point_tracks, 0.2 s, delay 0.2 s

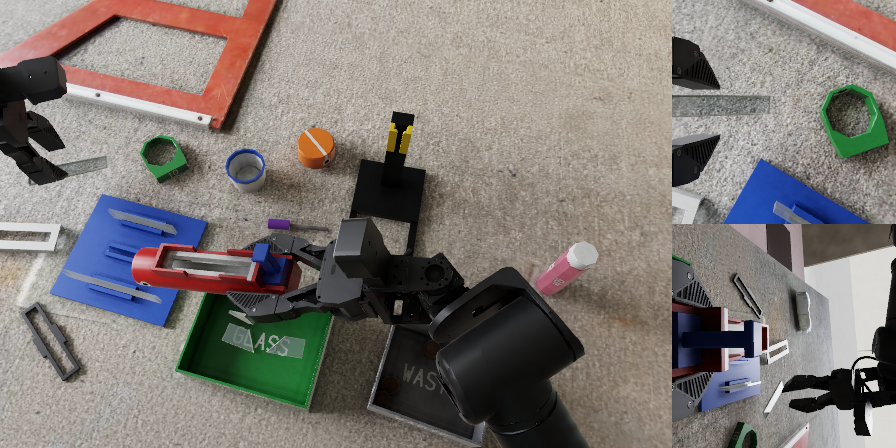R -117 66 654, -92 1 40, 20 -86 47, 52. L -444 -101 814, 1 26 97, 24 94 -25, 44. Camera 761, 0 -41 -91
0: (329.8, 279.2, 0.605)
1: (235.5, 302.6, 0.637)
2: (251.4, 251.1, 0.671)
10: (7.2, 126.5, 0.698)
11: (57.0, 178.5, 0.806)
12: (53.1, 141.9, 0.823)

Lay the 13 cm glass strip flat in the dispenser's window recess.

0: (327.5, 280.6, 0.607)
1: (234.2, 298.0, 0.640)
2: (247.1, 257.0, 0.667)
10: (1.0, 107.0, 0.710)
11: (52.5, 169.8, 0.807)
12: (51.6, 134.9, 0.833)
